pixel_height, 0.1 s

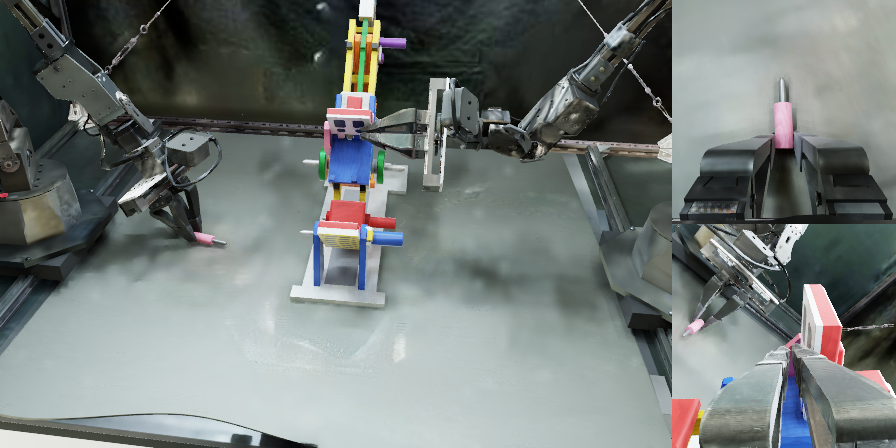R 43 395 808, -99 0 12, 8 -71 70, 0. L -219 571 821, 49 86 -18, -38 2 -93, 13. Camera 587, 0 56 83, 100 0 0

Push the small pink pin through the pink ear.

R368133191 L191236011498499503487
